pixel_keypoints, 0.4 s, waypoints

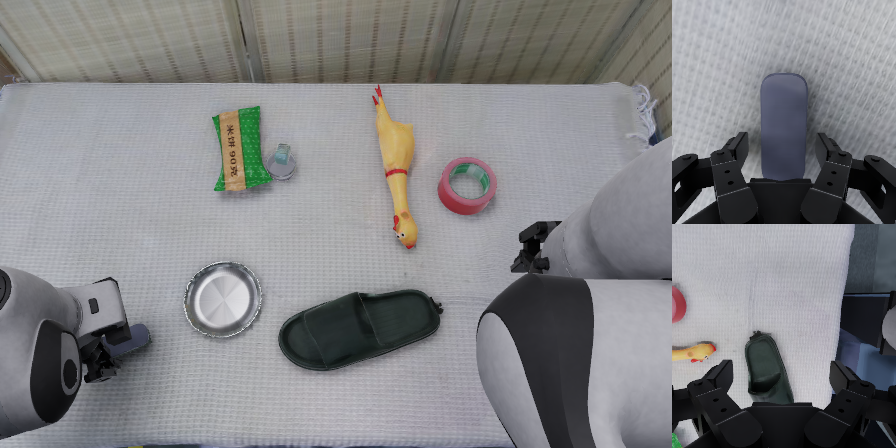R 218 95 561, 0 37 93, 1 93 -37, 85. L -375 199 812, -1 38 92, 39 85 -35, 60. Camera 863, 1 -38 -92

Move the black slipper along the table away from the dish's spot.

R703566600651577562661649592 L223651439268712444258636449
